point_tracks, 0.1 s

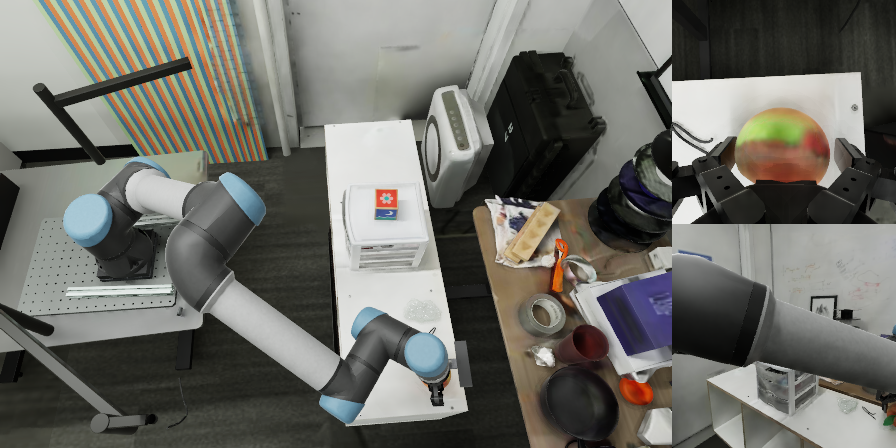R 242 366 1044, 26 44 86, 1 89 -46, 85. Camera 1134, -1 -46 -89
0: (432.4, 367.2, 0.941)
1: (433.4, 352.5, 1.068)
2: (438.5, 397.9, 1.020)

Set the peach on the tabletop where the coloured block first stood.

0: (432.4, 366.3, 0.946)
1: (433.4, 352.7, 1.072)
2: (438.3, 396.2, 1.026)
